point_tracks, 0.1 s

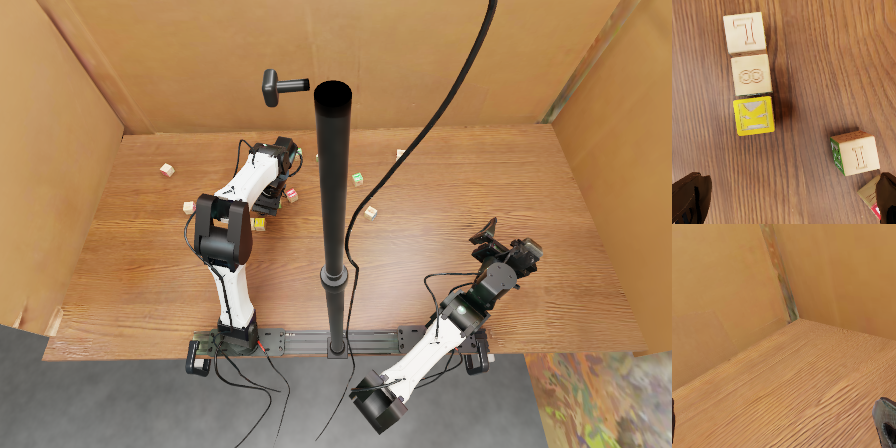R 410 26 829, 54 -72 43, 80 60 1, 97. L -211 -64 1036, -34 35 87, 11 -91 41, 72. Camera 989, -2 -48 -88
0: (491.8, 275.0, 0.777)
1: (489.9, 220.1, 0.828)
2: (529.4, 250.1, 0.829)
10: (271.9, 183.8, 0.932)
11: (267.6, 188.7, 1.055)
12: (261.6, 216.2, 1.017)

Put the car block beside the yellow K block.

0: (491.7, 274.9, 0.777)
1: (489.9, 220.0, 0.828)
2: (529.2, 250.0, 0.829)
10: (291.9, 181.3, 0.911)
11: (296.2, 186.2, 1.039)
12: (278.5, 210.0, 1.006)
